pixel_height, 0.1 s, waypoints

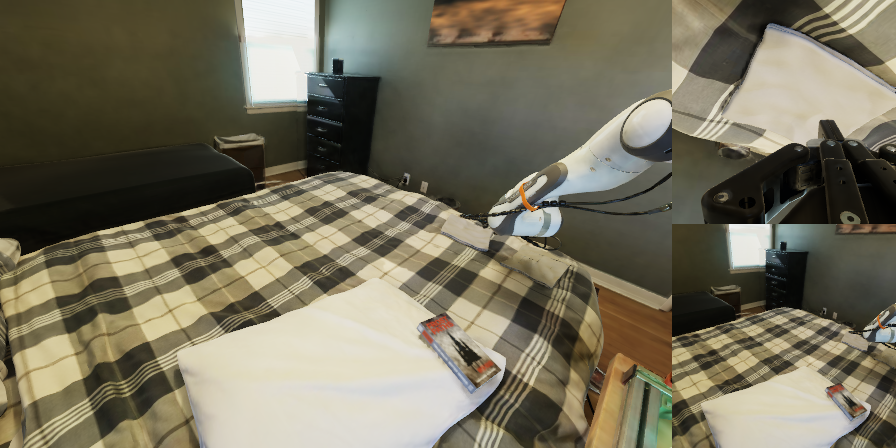R 620 512 891, 6 79 61, -100 0 9, 0. Camera 710, 3 52 86, 100 -5 0

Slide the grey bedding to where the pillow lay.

R478229158500500499499
